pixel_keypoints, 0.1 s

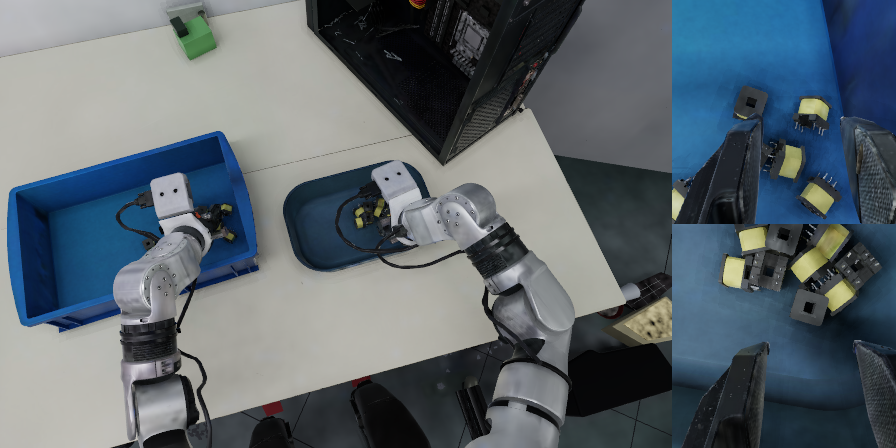R 93 -1 758, -18 2 98, 90 -40 17, 35. L -209 -19 745, 0 -40 92, 96 -24 -10, 33. Camera 761, 0 -37 -93

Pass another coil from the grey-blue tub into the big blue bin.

R579499541541514535571493535 L350532500388476500355490500
